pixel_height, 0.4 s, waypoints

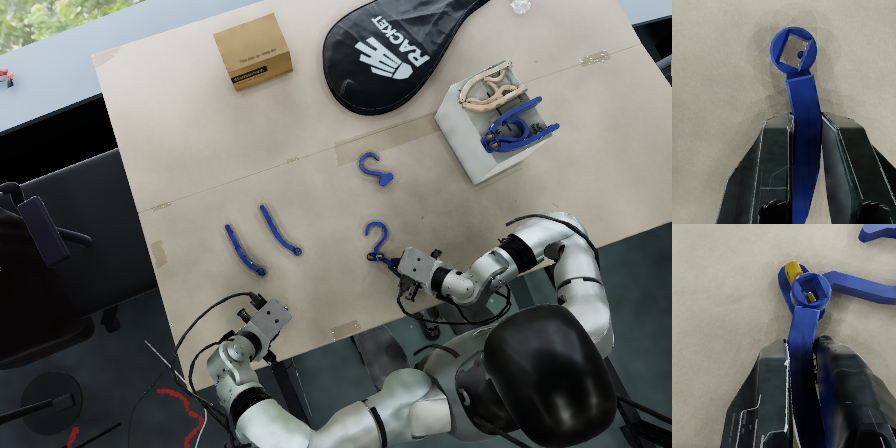R 118 911 82, -70 65 31, 40 0 92, 10. L -118 912 -32, 30 90 30, 73 -1 -69, 10. Camera 942, 0 98 18, 100 0 0

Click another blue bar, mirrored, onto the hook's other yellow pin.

R394265030500500500490 L274323039502499500490
